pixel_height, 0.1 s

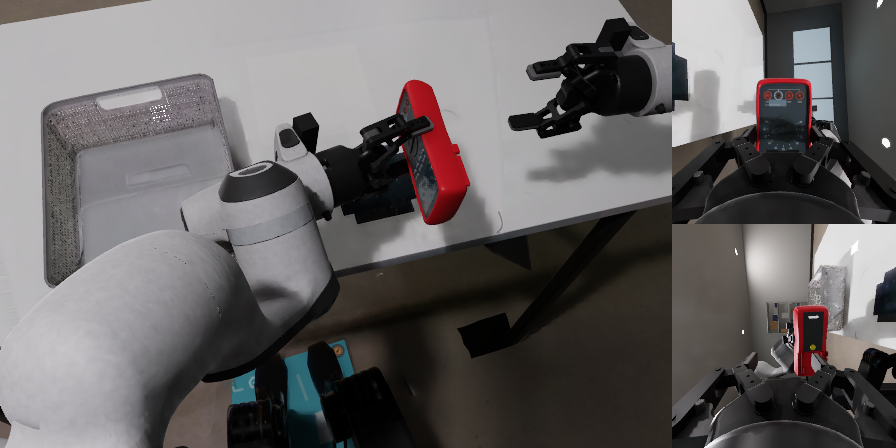R 243 582 535, -98 -1 -18, 0 100 -3, 85. L 112 651 513, 87 10 48, 12 -99 0, 81. Camera 901, 0 86 51, 100 0 0

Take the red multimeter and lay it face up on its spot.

R555072352502499499500 L417145239499504518487
